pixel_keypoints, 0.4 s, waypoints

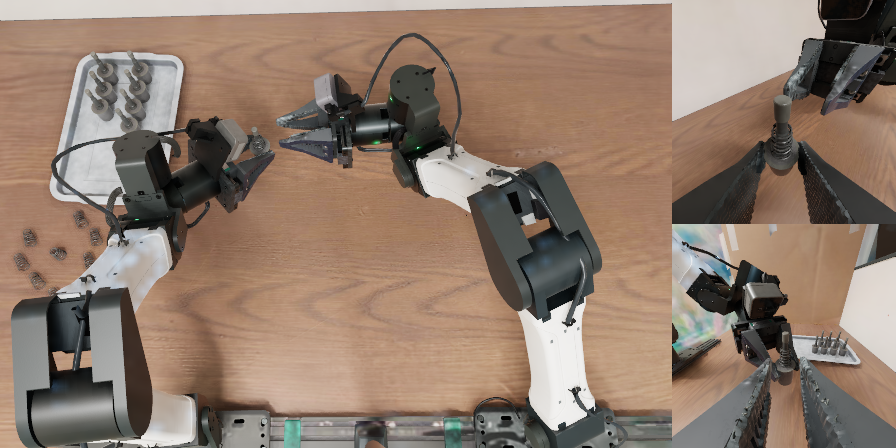R -69 -130 795, -99 10 0, -10 -94 32, 31. L -114 -110 830, 73 -49 47, 65 71 -27, 26. Camera 895, -3 -33 -94

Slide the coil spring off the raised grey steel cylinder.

R509358506427393505425349504 L354445500431402502416377498
